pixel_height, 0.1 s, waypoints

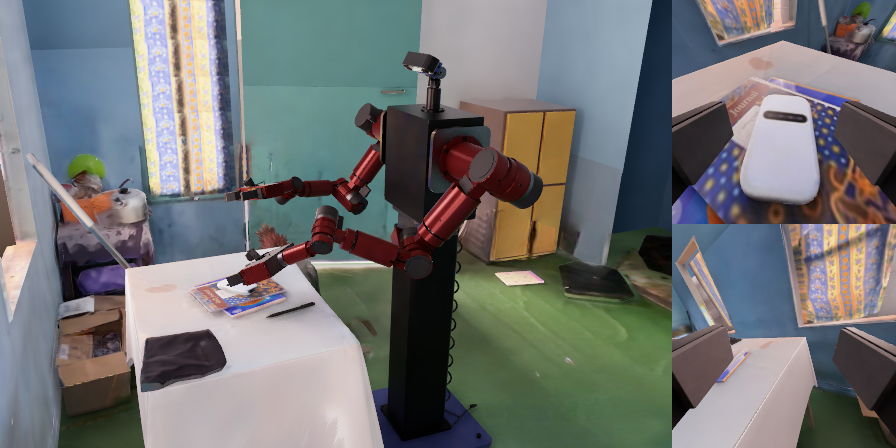R -329 587 1869, -67 -6 -74, -73 25 64, 78. L -254 677 1455, -80 47 38, 43 0 90, 78. Camera 740, 0 34 94, 100 0 0

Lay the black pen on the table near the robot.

R236197153500500500501 L244269080501499500500
